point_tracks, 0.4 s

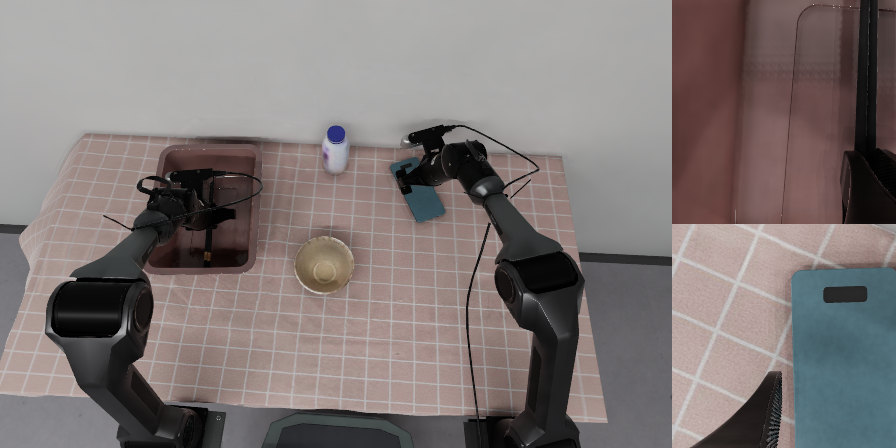R 194 -106 951, -14 6 99, 94 -30 16, 93. L -281 -9 916, -4 11 99, 100 -6 4, 11. Camera 877, 2 -40 -92
0: (441.4, 167.7, 0.833)
1: (397.9, 184.7, 0.942)
2: (443.0, 170.8, 0.960)
10: (192.0, 212.3, 0.797)
11: (215.8, 219.3, 0.917)
12: (201.5, 220.1, 0.916)

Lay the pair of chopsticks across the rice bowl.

0: (441.8, 167.4, 0.832)
1: (398.3, 184.4, 0.943)
2: (443.8, 170.2, 0.960)
10: (188.2, 206.5, 0.777)
11: (212.5, 213.0, 0.897)
12: (199.5, 213.7, 0.896)
